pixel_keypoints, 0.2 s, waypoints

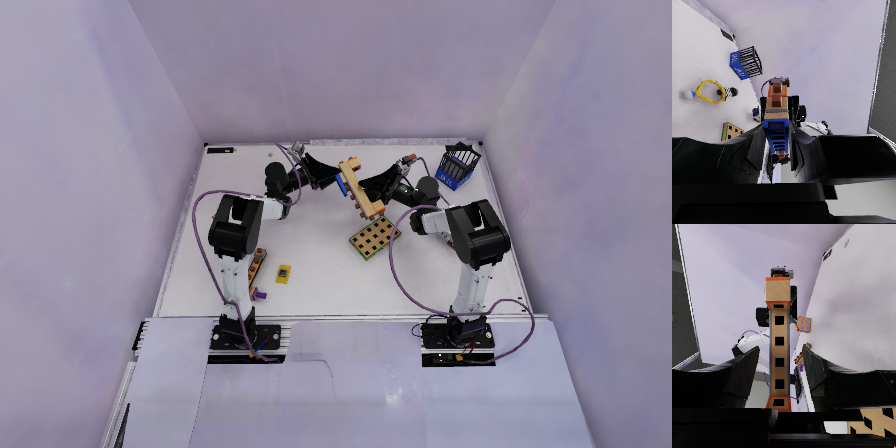R 83 -114 949, -88 -45 17, 2 32 95, 68. L 2 -161 966, 89 -44 10, -4 -30 -95, 31. Camera 953, -2 -51 -86

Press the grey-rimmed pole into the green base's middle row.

R558467502524433507522449497 L466448500500421516501426485
